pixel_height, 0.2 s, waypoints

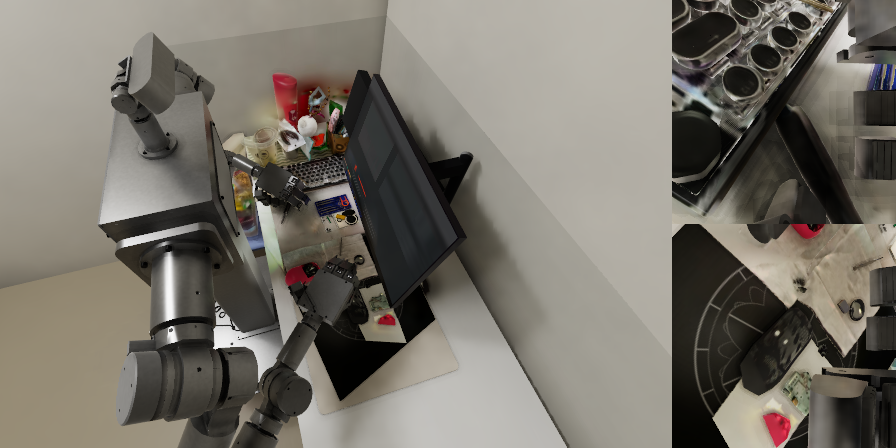R -18 833 363, -1 96 28, -86 14 -50, 61, tips -61 -57 143, -75 -127 142, -51 -144 139, -6 -90 63. L -167 953 756, 13 99 10, 98 -11 -14, 33, tips -57 87 124, -60 125 120, -37 149 126, -11 105 32. Camera 973, 0 82 57, 100 0 0

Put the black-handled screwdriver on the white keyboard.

R330289139500500500501t500500500i500500500m500501500r500500501 L292204017500500500496t500503497i502495497m502495498r500500500
